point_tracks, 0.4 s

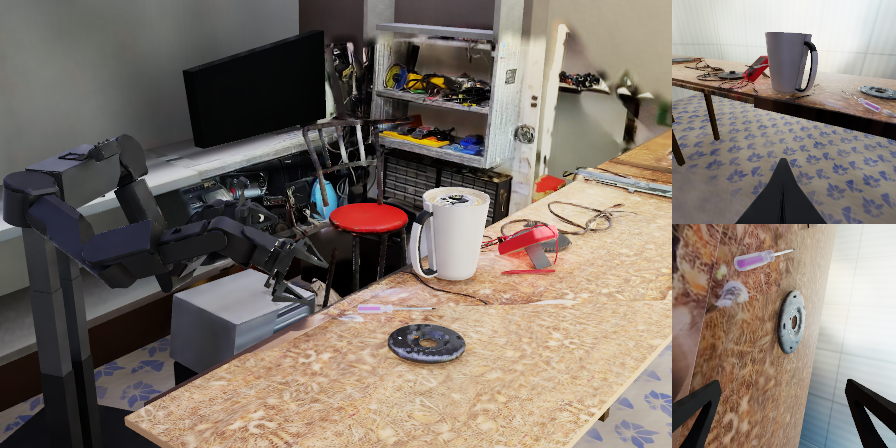R -50 126 1733, 88 48 -1, 43 -80 -42, 99. L -168 -13 2150, 96 12 -26, -29 31 -91, 0. Base. Camera 820, 0 -94 -34
0: (264.4, 255.7, 1.734)
1: (301.6, 303.2, 1.758)
2: (324.8, 261.0, 1.708)
10: (232.1, 213.8, 2.181)
11: (272.1, 220.2, 2.140)
12: (274.7, 217.9, 2.159)
base: (0.000, 0.000, 0.000)

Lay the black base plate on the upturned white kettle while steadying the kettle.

0: (268.8, 257.5, 1.728)
1: (306.2, 305.0, 1.752)
2: (329.6, 262.4, 1.703)
10: (231.8, 211.6, 2.175)
11: (271.7, 217.6, 2.134)
12: (274.4, 215.2, 2.152)
